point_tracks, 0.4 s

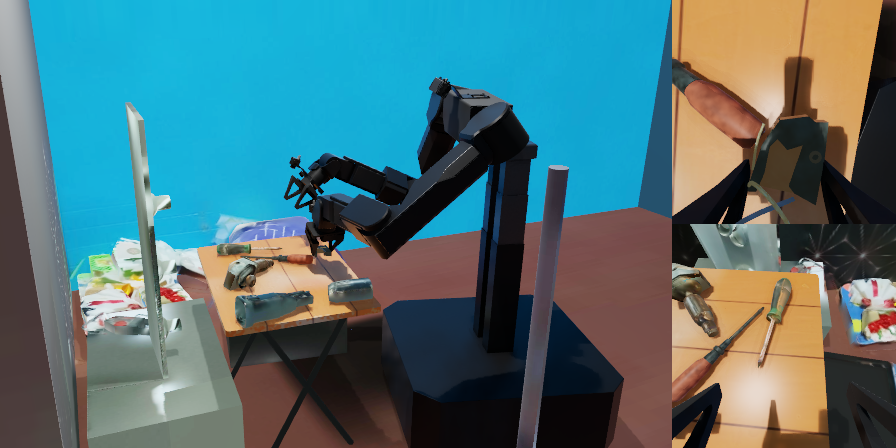R -138 -74 2151, -71 71 -6, -39 -31 86, 99. L -42 78 2018, -14 78 61, 91 -14 39, 54. Camera 817, 0 -94 -34
0: (319.4, 174.4, 2.159)
1: (299.2, 206.3, 2.100)
2: (286.6, 195.7, 2.202)
10: (327.2, 218.5, 1.945)
11: (333.0, 248.1, 2.033)
12: (310.5, 252.0, 2.004)

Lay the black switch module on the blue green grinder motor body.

0: (319.4, 174.4, 2.159)
1: (299.1, 206.2, 2.099)
2: (286.5, 195.6, 2.202)
10: (325.9, 218.7, 1.933)
11: (324.9, 249.5, 2.013)
12: (315.0, 251.3, 1.999)
